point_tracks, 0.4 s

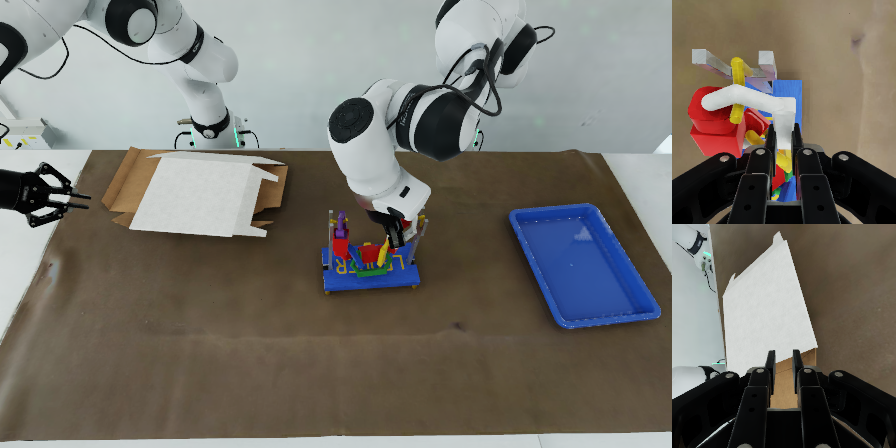R -543 -49 849, 64 13 75, -27 96 6, 18. L 131 29 822, 32 51 79, 10 82 -57, 14. Camera 876, 2 -58 -82
0: (11.9, 190.5, 0.759)
1: (84.5, 192.6, 0.848)
2: (80.4, 209.9, 0.851)
10: (386.0, 206.2, 0.726)
11: (400.5, 244.9, 0.812)
12: (397.5, 231.3, 0.831)

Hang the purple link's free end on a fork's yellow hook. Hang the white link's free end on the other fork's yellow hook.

0: (16.2, 211.7, 0.810)
1: (84.7, 204.2, 0.890)
2: (83.7, 220.6, 0.898)
10: (387.8, 205.5, 0.732)
11: (400.9, 240.5, 0.823)
12: (398.9, 232.5, 0.835)
